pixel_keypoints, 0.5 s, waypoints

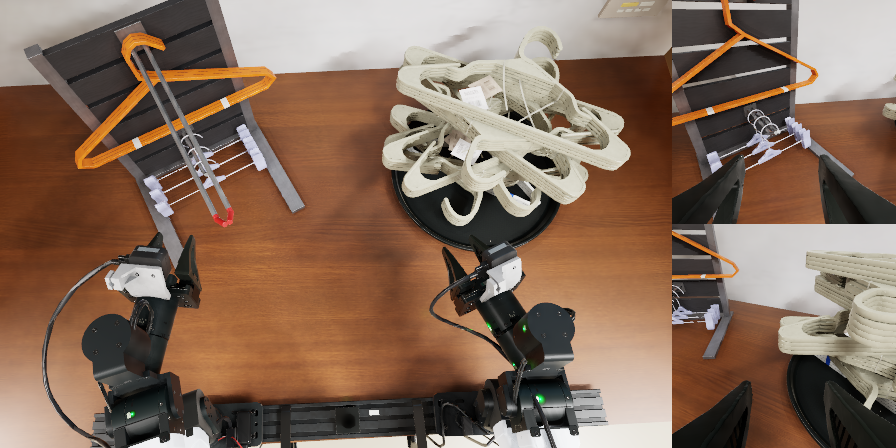R 197 39 733, -40 -78 47, 91 -39 14, 46. L -243 28 697, 9 -88 47, 100 8 -5, 47. Camera 900, -1 -36 -93

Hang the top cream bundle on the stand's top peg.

R699607391647496409678504436 L207658237291526235245502253
